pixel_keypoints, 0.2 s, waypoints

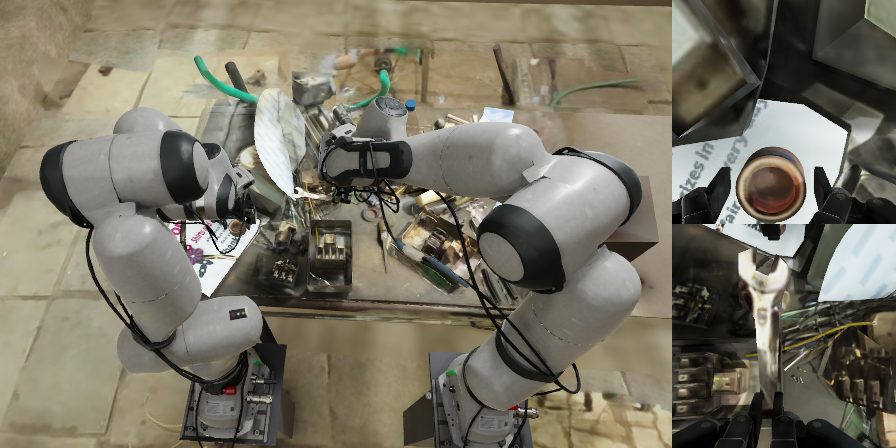R 1 -72 1121, -32 47 82, 5 -86 51, 13. L -301 8 1265, 0 50 86, 100 4 -3, 68. Camera 1115, -1 -51 -86

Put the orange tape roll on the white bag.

R516422500500465503501455498 L392468488414502489388500489
